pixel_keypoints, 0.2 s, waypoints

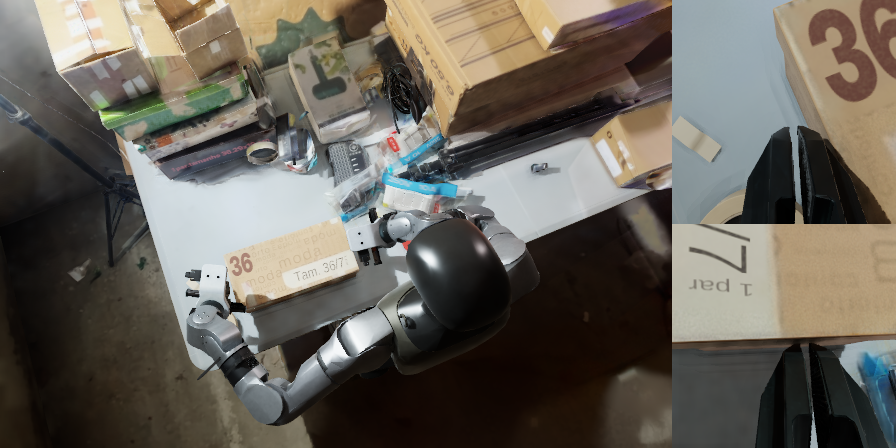R 40 45 1013, -63 24 73, -26 -96 9, 3. L -242 129 978, 0 -35 94, 100 8 3, 2. Camera 1072, 0 -27 -96

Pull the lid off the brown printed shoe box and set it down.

R560509498522541494517523494 L390649495410601494397601495
